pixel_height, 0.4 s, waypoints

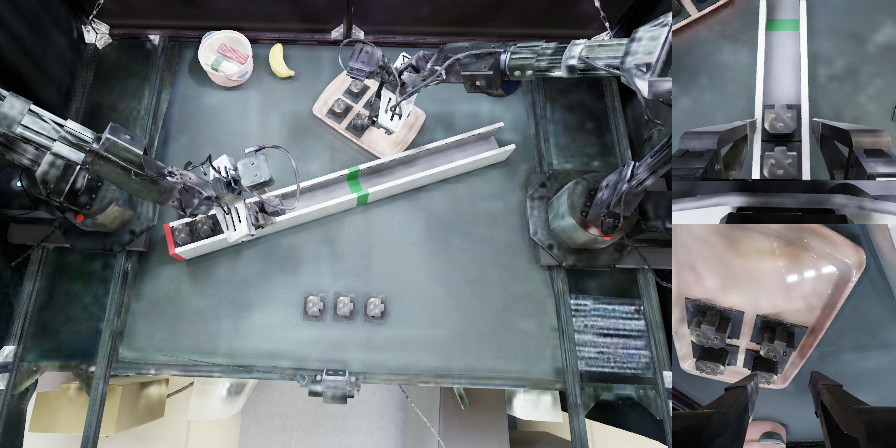R 69 729 461, -45 88 19, -34 3 -94, 36. L -133 734 263, 54 82 18, 32 0 -95, 54. Camera 813, 0 96 30, 100 1 0

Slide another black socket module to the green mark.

R399131094497450502499 L267206079500499500501
